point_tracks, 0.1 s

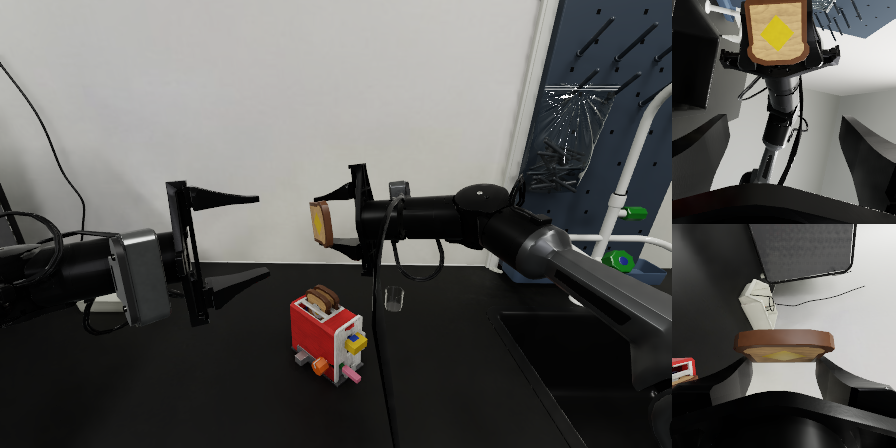R -15 -6 498, -88 3 48, -12 -98 -17, 61. L -98 16 381, 93 -14 35, -7 -98 -20, 85. Camera 531, 0 -92 -39
0: (401.4, 217.5, 0.440)
1: (329.5, 245.7, 0.505)
2: (322.9, 194.5, 0.491)
10: (138.8, 255.2, 0.339)
11: (248.2, 193.9, 0.371)
12: (259.1, 279.1, 0.392)

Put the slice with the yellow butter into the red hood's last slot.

0: (393.5, 220.8, 0.440)
1: (317.1, 237.0, 0.490)
2: (314.2, 211.1, 0.485)
10: (151.0, 252.7, 0.364)
11: (251.4, 194.3, 0.402)
12: (262.8, 275.3, 0.416)
